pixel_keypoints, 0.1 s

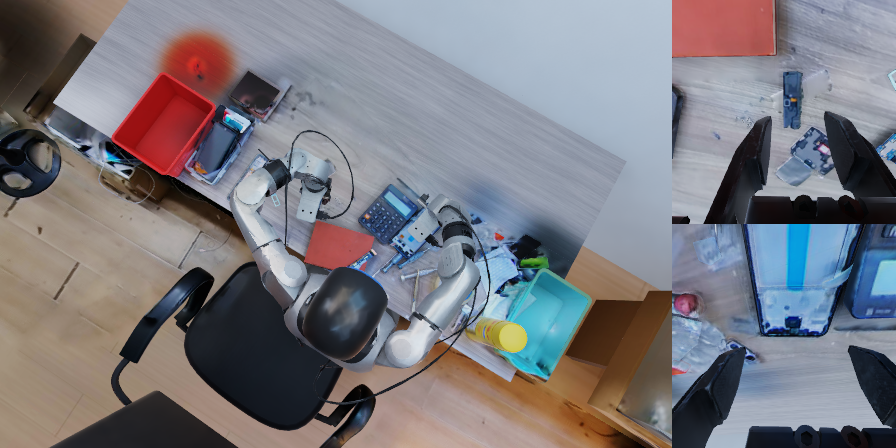R 268 -30 1186, 15 3 99, -70 -70 12, 82. L -54 -64 1189, -5 32 95, -96 -28 4, 40. Camera 1218, 0 -15 -99

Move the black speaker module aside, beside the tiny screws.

R604479500614503500586463500 L481438514471461512489469513
